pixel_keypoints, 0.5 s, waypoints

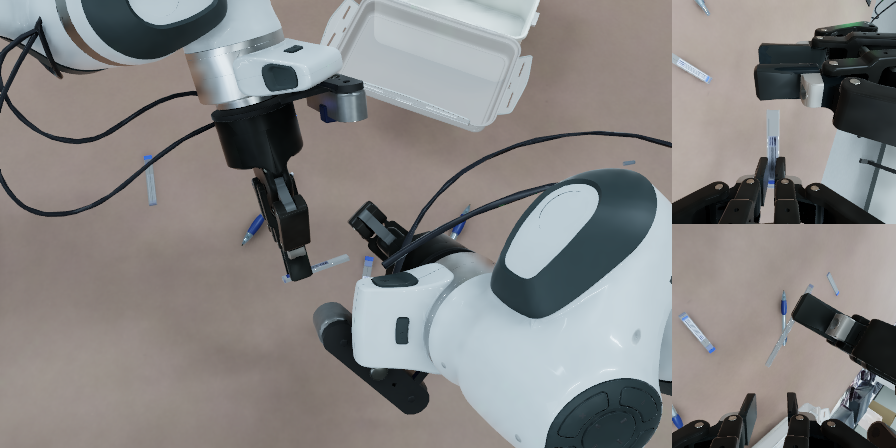R 38 6 686, -32 -30 90, -65 -62 -44, 29. L -39 41 676, 23 91 35, 30 28 -91, 10. Camera 799, 1 -43 -90

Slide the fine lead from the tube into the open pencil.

R566581516535539514507499520 L429392499465568503459555497
